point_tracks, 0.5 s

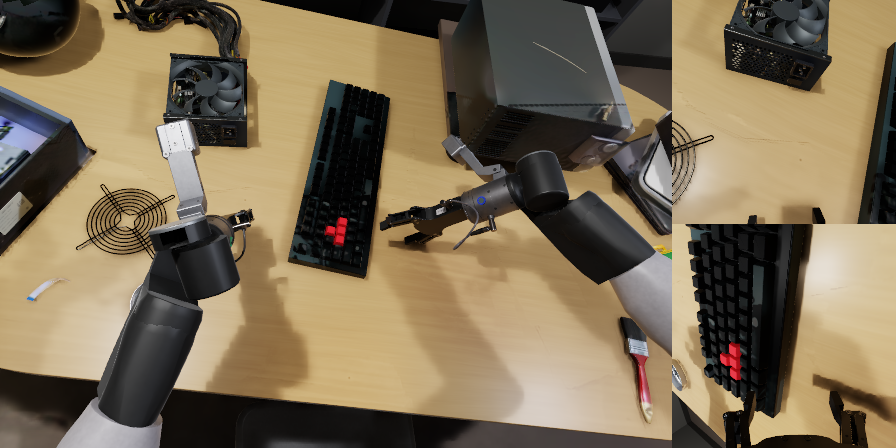R 118 16 786, -75 33 58, 66 37 65, 70. L -185 -5 706, -13 -14 98, 96 -27 8, 54. Camera 726, 18 -44 -88
0: (458.3, 209.9, 0.717)
1: (384.9, 223.4, 0.757)
2: (412.5, 240.8, 0.815)
10: (213.9, 232.4, 0.588)
11: (246.7, 214.8, 0.709)
12: (203.5, 226.9, 0.703)

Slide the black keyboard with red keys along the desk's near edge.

0: (442.7, 199.7, 0.726)
1: (370.9, 210.7, 0.768)
2: (399.0, 230.5, 0.825)
10: (260.9, 170.1, 0.667)
11: (312.8, 171.8, 0.770)
12: (267.9, 180.5, 0.795)
